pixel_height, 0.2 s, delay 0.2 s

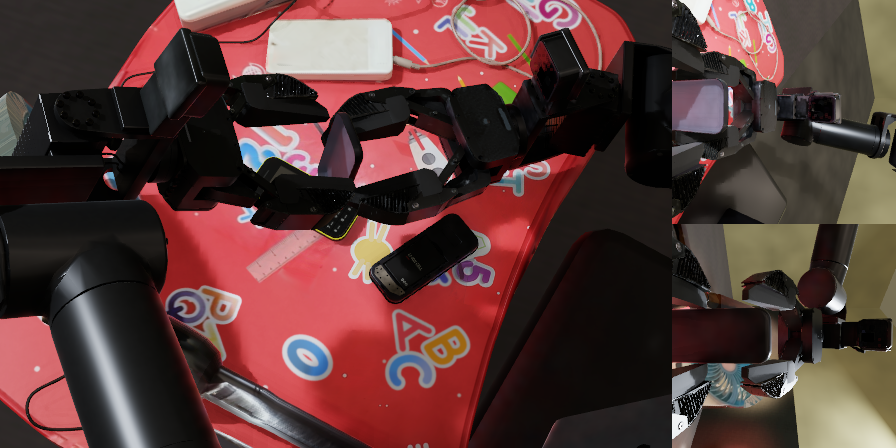R 4 838 413, -93 -17 -32, -32 -1 95, 51. L 0 797 409, 82 50 26, 31 -1 -95, 62. Camera 985, 0 92 39, 100 0 0

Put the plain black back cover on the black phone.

R353169149506498486488 L283149215500499500499
